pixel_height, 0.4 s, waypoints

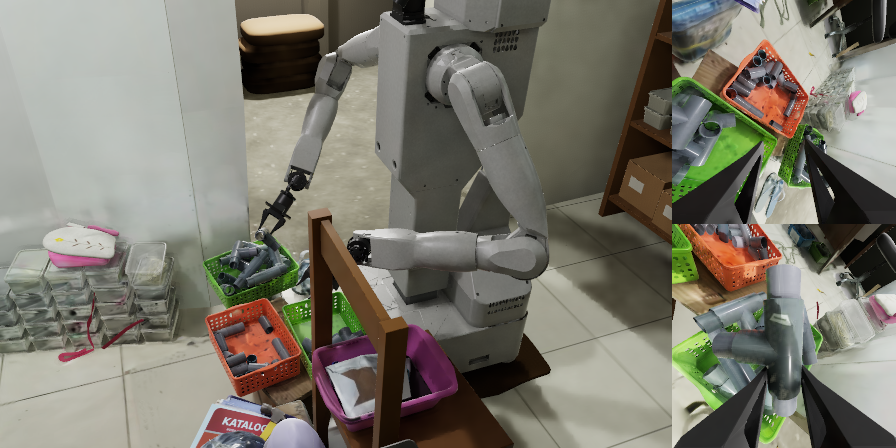R -248 1229 1749, -53 63 -57, -84 -46 28, 38. L -87 1145 1342, -73 69 -3, -65 -67 35, 49. Base. Camera 1411, 0 56 83, 100 0 0

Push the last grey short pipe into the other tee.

R264231177499501504462 L305289265500500500501 B500500500
